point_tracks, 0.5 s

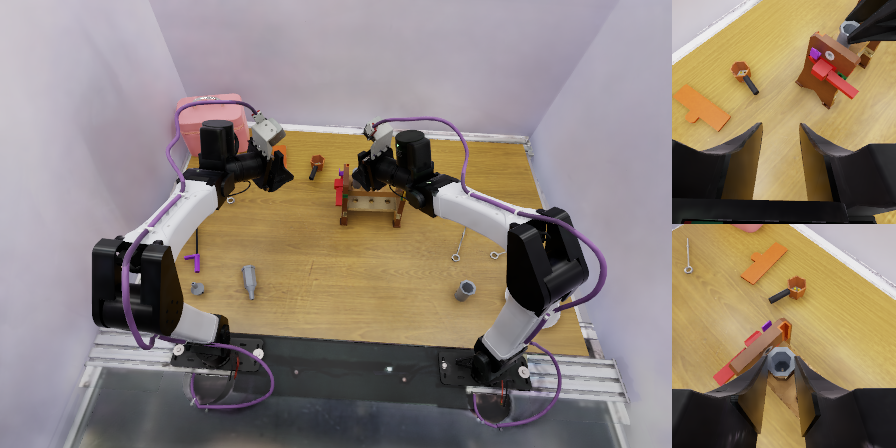R 59 -134 879, -64 -38 67, 73 -57 38, 28. L -124 -130 844, 70 -29 65, 64 65 -41, 38. Camera 843, 2 -54 -84
0: (395.5, 185.3, 0.799)
1: (352.7, 175.8, 0.870)
2: (366.0, 166.2, 0.888)
10: (241.0, 180.4, 0.766)
11: (291.8, 177.2, 0.832)
12: (277.9, 163.2, 0.855)

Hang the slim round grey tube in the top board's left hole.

0: (394.3, 192.4, 0.818)
1: (356.6, 181.5, 0.897)
2: (362.1, 177.6, 0.905)
10: (241.0, 180.4, 0.766)
11: (291.8, 177.1, 0.832)
12: (278.0, 163.2, 0.855)
